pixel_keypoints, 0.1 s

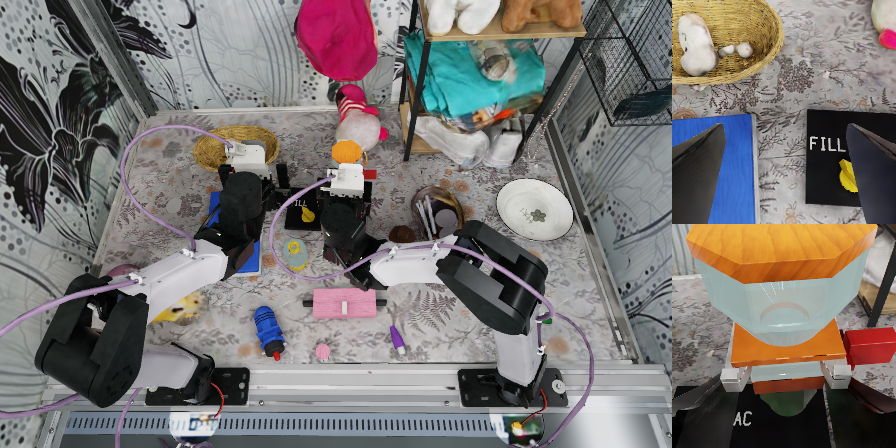R 21 -91 850, 9 -87 49, 100 8 -4, 56. L -153 -95 864, 4 -71 70, 100 0 -5, 81. Camera 852, -3 -50 -86

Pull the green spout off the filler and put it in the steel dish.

R505512508494437508526440507 L420492500454434500406434500
